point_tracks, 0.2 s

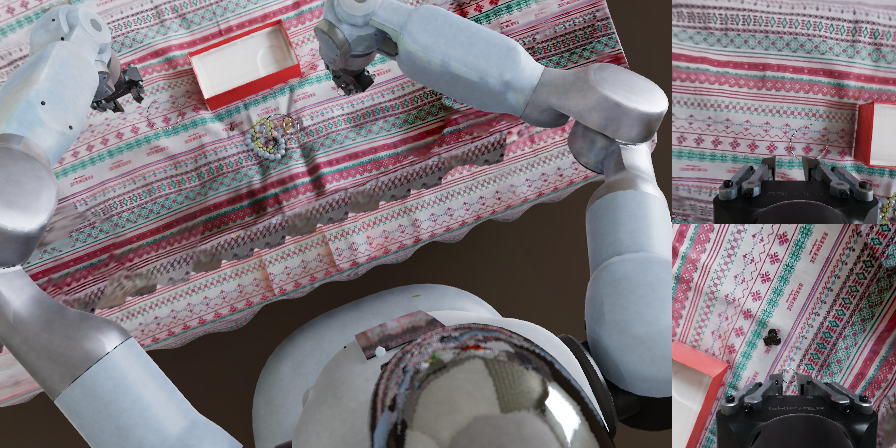R 13 -234 1259, -6 15 99, 70 71 -6, 16. L -347 -202 1227, -2 10 99, 90 -44 6, 29. Camera 1307, 0 -15 -99
0: (349.2, 62.9, 1.141)
1: (336.4, 81.1, 1.261)
2: (351.1, 95.7, 1.258)
10: (109.3, 83.5, 1.108)
11: (143.5, 98.0, 1.229)
12: (116.8, 110.6, 1.226)

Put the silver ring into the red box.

0: (321.9, 46.6, 1.145)
1: (311.3, 66.0, 1.264)
2: (325.0, 77.3, 1.264)
10: (109.3, 83.5, 1.108)
11: (143.7, 97.9, 1.229)
12: (116.5, 110.7, 1.226)
